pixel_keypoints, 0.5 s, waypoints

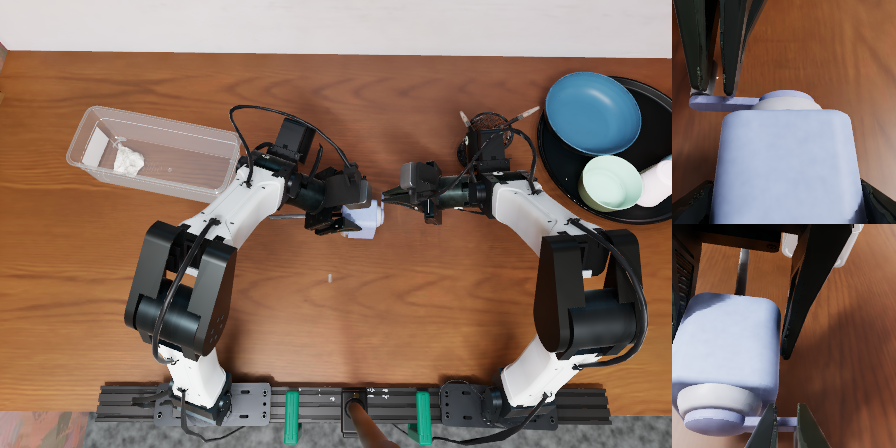R 99 -48 846, -91 4 42, 5 -98 20, 7. L 36 -20 847, 75 28 60, -6 94 -35, 57. Camera 895, 1 -33 -94

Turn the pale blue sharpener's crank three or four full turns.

R620442518555457517555440516 L468454501519499509519471493
